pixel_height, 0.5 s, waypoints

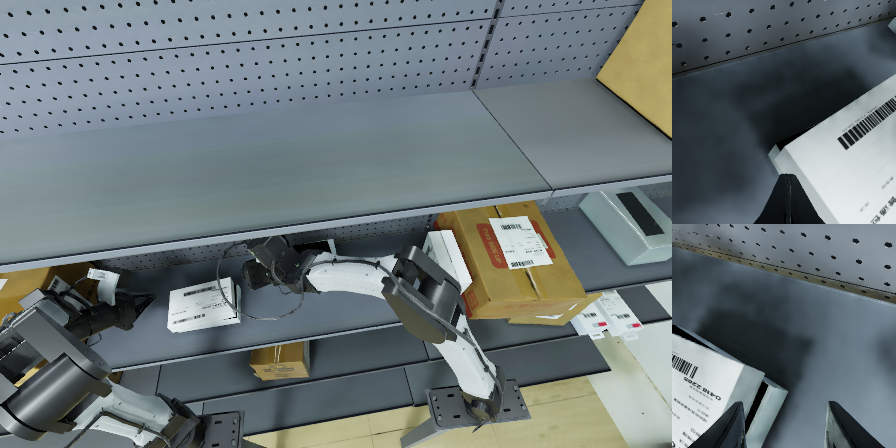R -235 705 414, -69 62 38, 70 41 59, 39. L -472 706 342, 43 58 70, 90 -25 -34, 0. Camera 807, -2 78 62, 100 2 0

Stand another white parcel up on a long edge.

R237276101496491507501 L150297101500500500500
